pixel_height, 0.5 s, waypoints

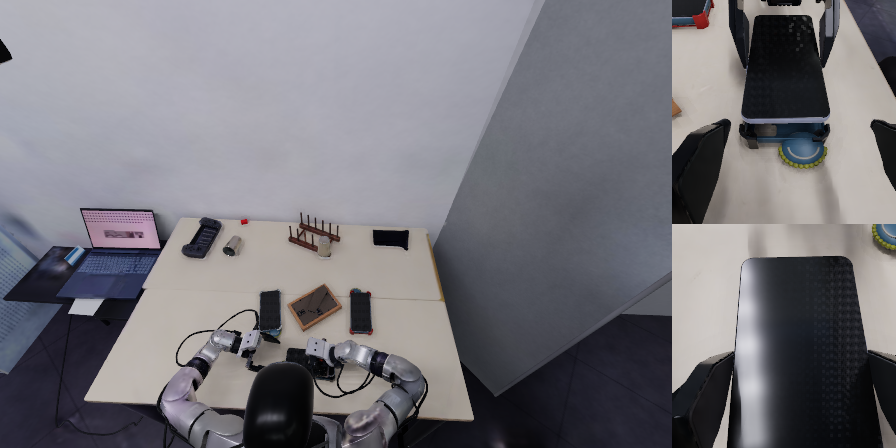R -68 989 351, -75 65 7, 10 1 100, 75. L -176 953 354, 90 42 -10, -10 -1 -99, 82. Camera 1036, 2 71 70, 100 -2 0

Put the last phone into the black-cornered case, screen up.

R309362038500501500485 L274355083500500500501
